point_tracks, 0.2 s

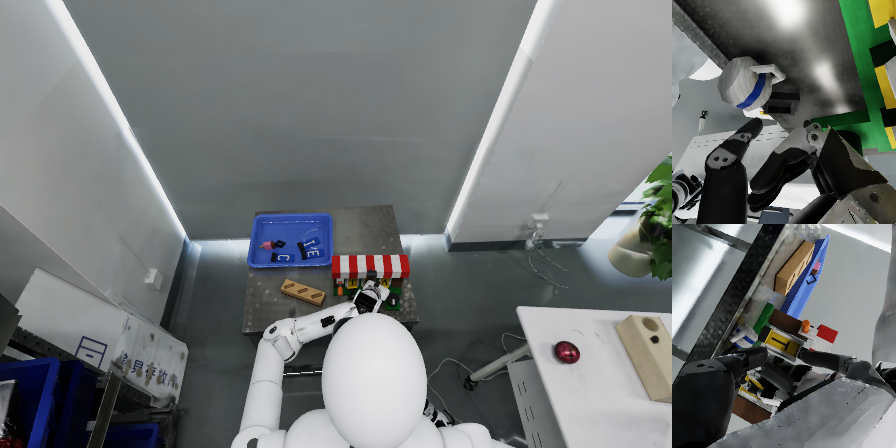R 107 381 978, -53 -41 74, -46 -59 -66, 26, tips -4 112 211, -5 156 204, -15 117 145, -33 120 143, -51 125 142. L 141 292 1156, 36 82 44, 48 -57 67, 39, tips 86 96 177, 88 164 183, 74 120 126, 90 121 117, 107 125 111. Camera 1117, 0 -63 -78
0: (401.5, 388.9, 0.889)
1: (376.4, 359.3, 0.993)
2: (370.2, 354.0, 0.963)
3: (-0.004, 0.112, 0.211)
4: (-0.005, 0.156, 0.204)
5: (-0.015, 0.117, 0.145)
6: (-0.033, 0.120, 0.143)
7: (-0.051, 0.125, 0.142)
10: (366.3, 283.7, 1.102)
11: (380.9, 303.7, 1.175)
12: (373.9, 316.5, 1.136)
13: (0.086, 0.096, 0.177)
14: (0.088, 0.164, 0.183)
15: (0.074, 0.120, 0.126)
16: (0.090, 0.121, 0.117)
17: (0.107, 0.125, 0.111)

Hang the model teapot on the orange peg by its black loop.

0: (401.5, 389.0, 0.889)
1: (376.7, 359.7, 0.995)
2: (369.8, 353.7, 0.961)
3: (-0.004, 0.113, 0.211)
10: (364.7, 284.6, 1.108)
11: (380.5, 304.5, 1.180)
12: (371.6, 318.5, 1.137)
14: (0.088, 0.163, 0.183)
